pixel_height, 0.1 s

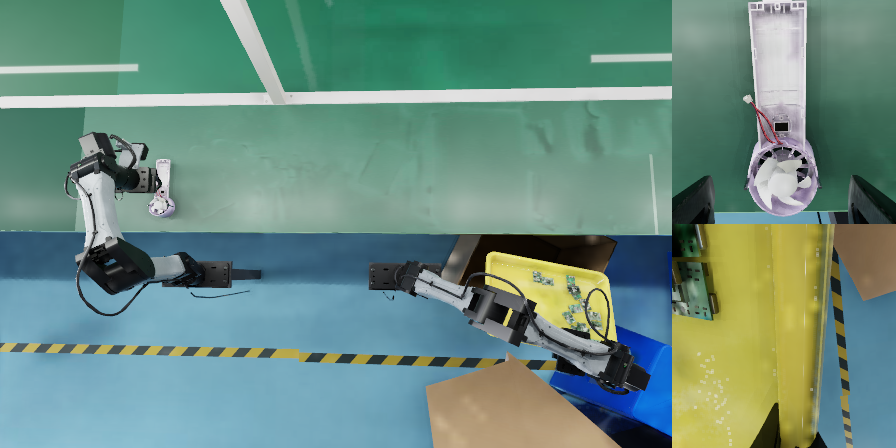R 492 1152 -180, -1 100 -1, -21 -1 -98, 6. L -604 1139 255, 0 100 9, 100 0 -2, 67. Camera 1258, -6 99 12, 100 6 0

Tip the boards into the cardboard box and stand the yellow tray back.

R563358077463494508494 L146183119500500500501
